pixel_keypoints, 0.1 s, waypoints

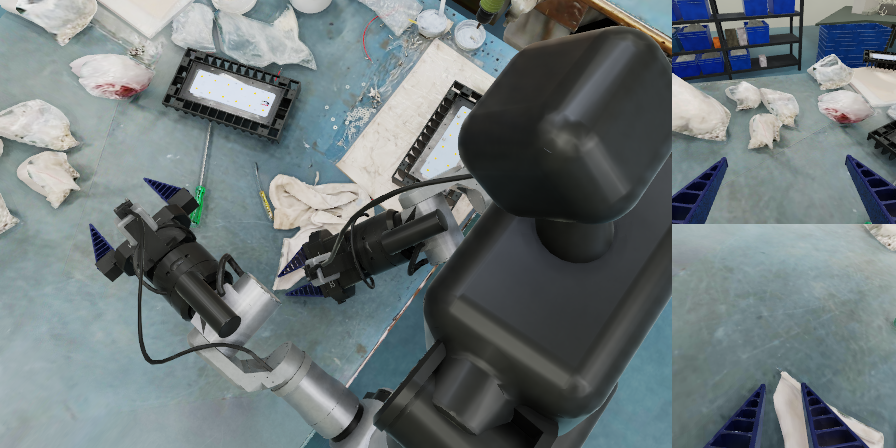R -84 102 1195, -84 40 37, -40 -91 7, 32. L -325 -29 1061, -68 -59 44, 71 -67 21, 103. Camera 1184, 0 -30 -95

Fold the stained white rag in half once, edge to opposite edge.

R510551505457610505446572505
